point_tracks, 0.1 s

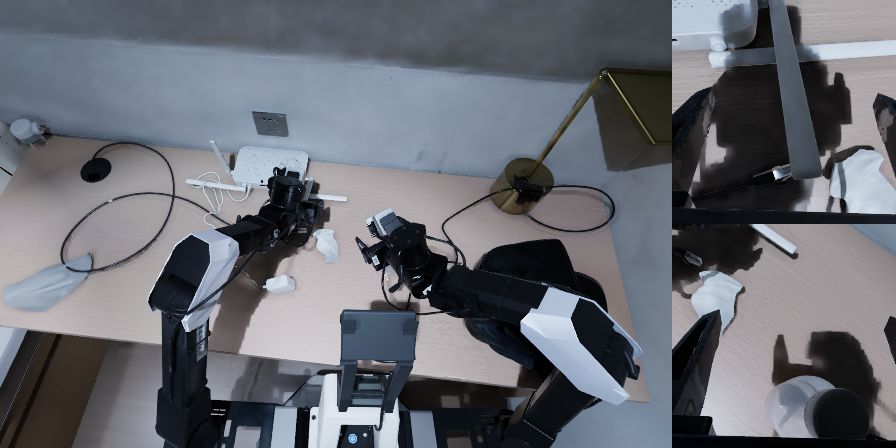R 92 14 786, -32 -46 83, 88 -47 8, 91. L -82 -57 934, 20 -33 92, 97 18 -15, 89. Camera 902, 1 -44 -90
0: (406.2, 261.7, 0.686)
1: (356.3, 243.2, 0.782)
2: (402.2, 218.5, 0.790)
10: (287.9, 216.1, 0.823)
11: (324.3, 205.2, 0.926)
12: (282.6, 197.9, 0.942)

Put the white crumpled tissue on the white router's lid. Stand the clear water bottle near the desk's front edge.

0: (430.6, 292.3, 0.707)
1: (375.3, 267.6, 0.791)
2: (421.3, 243.1, 0.807)
10: (294.9, 233.0, 0.816)
11: (331.6, 219.6, 0.918)
12: (287.9, 212.0, 0.935)
